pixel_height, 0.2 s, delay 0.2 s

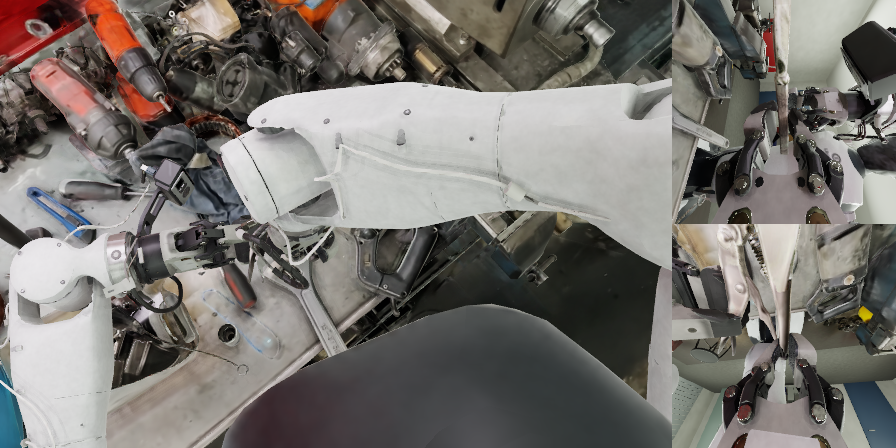R -36 718 223, 1 100 0, 86 -1 51, 11. L -100 714 241, 97 -1 24, -1 -100 -2, 13. Camera 941, 0 94 33, 100 0 0

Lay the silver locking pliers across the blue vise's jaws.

R307247223501500500489 L256233228500500500522
